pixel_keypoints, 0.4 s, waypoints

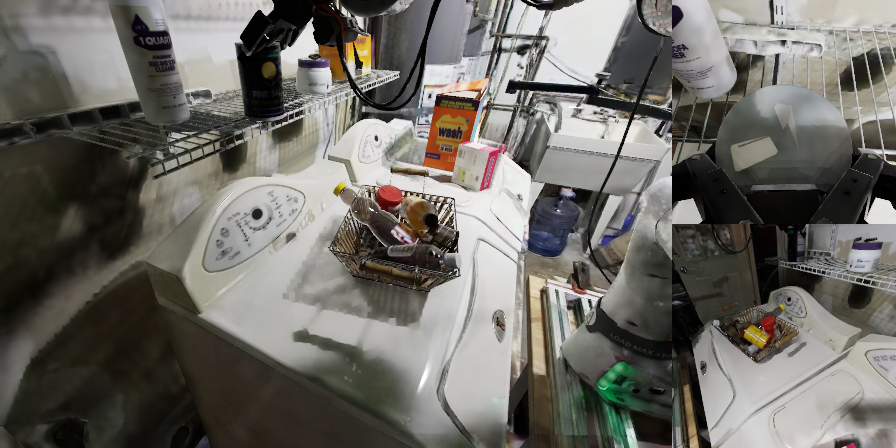R -159 -320 617, -67 43 60, 39 -49 78, 84. Camera 479, 3 -84 -53

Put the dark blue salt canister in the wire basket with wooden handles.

R455156476410238505429236456
